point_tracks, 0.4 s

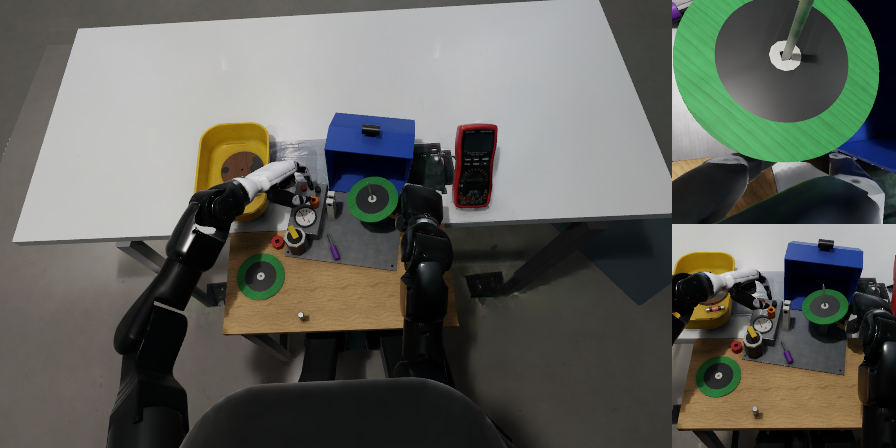R 132 -28 878, -25 16 96, 21 -96 21, 0, tips -6 97 165, -6 127 173, -16 96 119, -34 97 119, -51 98 109. L -53 -64 870, 69 40 61, 21 -91 36, 16, tips -13 98 169, -14 141 176, 1 103 122, 22 107 121, 38 109 117. Camera 853, -5 -40 -91
0: (423.5, 198.6, 0.763)
1: (397.1, 215.1, 0.876)
2: (398.8, 206.2, 0.880)
3: (-0.006, 0.097, 0.165)
4: (-0.006, 0.127, 0.173)
5: (-0.016, 0.096, 0.119)
6: (-0.034, 0.097, 0.119)
7: (-0.051, 0.098, 0.109)
10: (266.0, 165.9, 0.797)
11: (312.9, 186.1, 0.876)
12: (309.0, 201.1, 0.863)
13: (-0.013, 0.098, 0.169)
14: (-0.014, 0.141, 0.176)
15: (0.001, 0.103, 0.122)
16: (0.022, 0.107, 0.121)
17: (0.038, 0.109, 0.117)

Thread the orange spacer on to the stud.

0: (422.8, 199.0, 0.767)
1: (396.6, 216.3, 0.879)
2: (398.2, 207.5, 0.883)
4: (-0.005, 0.126, 0.173)
10: (267.5, 167.0, 0.802)
11: (314.3, 186.4, 0.882)
12: (309.6, 203.8, 0.866)
13: (-0.013, 0.098, 0.168)
14: (-0.014, 0.140, 0.175)
